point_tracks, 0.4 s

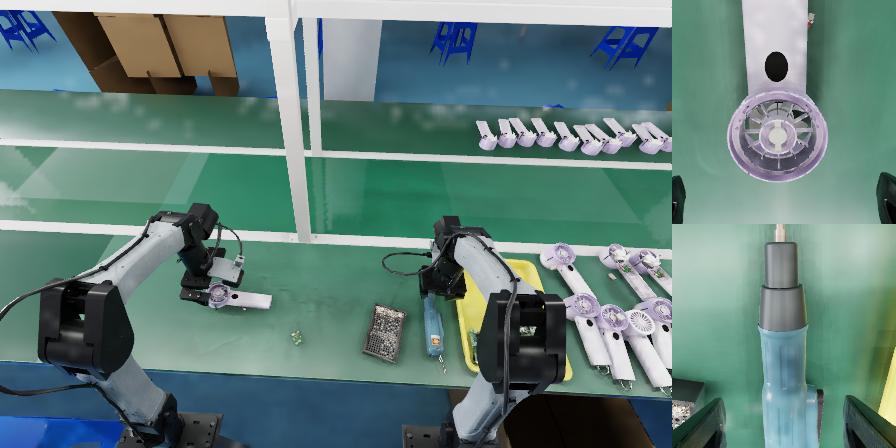R 260 188 825, -1 64 77, 99 9 -6, 59. L -326 159 819, -3 64 77, -6 77 -64, 98. Camera 832, 1 -63 -78
0: (447.5, 271.4, 0.733)
1: (419.3, 293.7, 0.828)
2: (449.7, 296.9, 0.823)
10: (196.7, 259.4, 0.727)
11: (203.7, 305.7, 0.782)
12: (218.1, 265.3, 0.857)

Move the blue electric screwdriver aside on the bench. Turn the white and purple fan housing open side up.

0: (444.2, 279.3, 0.756)
1: (417.1, 299.8, 0.851)
2: (446.2, 302.8, 0.846)
10: (202.9, 267.1, 0.753)
11: (209.6, 311.1, 0.809)
12: (223.0, 271.3, 0.884)
